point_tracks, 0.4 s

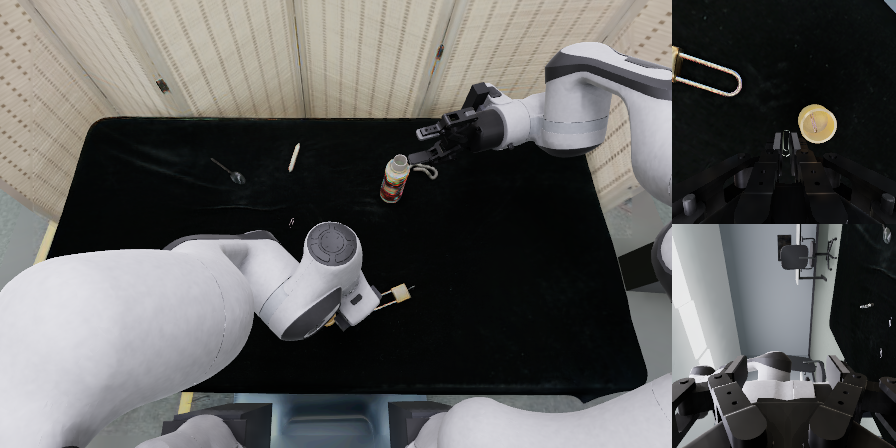R 157 -146 686, -96 26 -11, 0 40 92, 70. L -1 164 789, 1 42 91, -77 59 -26, 7. Camera 852, -1 -40 -92
0: (476.5, 132.6, 0.699)
1: (423.9, 132.4, 0.645)
2: (414.1, 160.7, 0.727)
10: (334.9, 284.1, 0.680)
11: (331.0, 302.9, 0.785)
12: (340.5, 294.9, 0.792)

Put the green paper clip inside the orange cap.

0: (476.5, 132.6, 0.699)
1: (423.9, 132.3, 0.645)
2: (414.1, 160.7, 0.727)
10: (325.9, 300.3, 0.671)
11: (324.0, 314.7, 0.778)
12: (331.3, 308.6, 0.783)
